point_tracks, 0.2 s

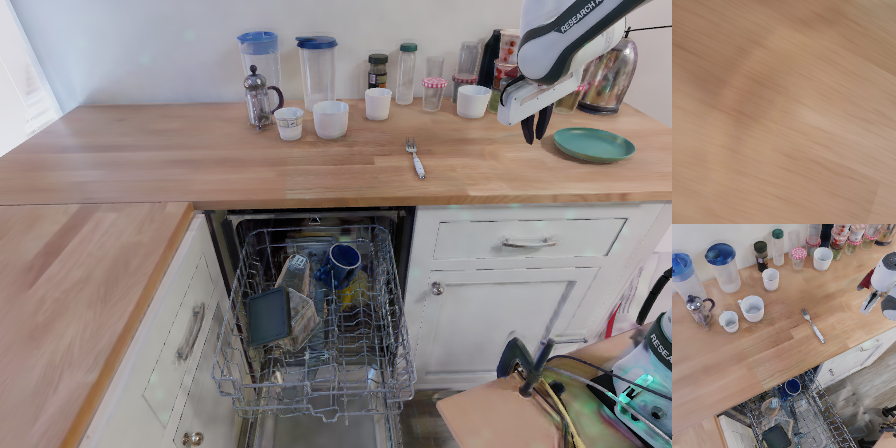R 474 -207 904, 27 68 69, 86 -49 14, 24. Camera 470, -2 -80 -60
0: (539.5, 91.5, 0.822)
1: (527.1, 141.8, 0.901)
2: (541.8, 133.3, 0.908)

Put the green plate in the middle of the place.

0: (569.2, 92.2, 0.809)
1: (556.4, 141.6, 0.892)
2: (569.3, 131.4, 0.899)
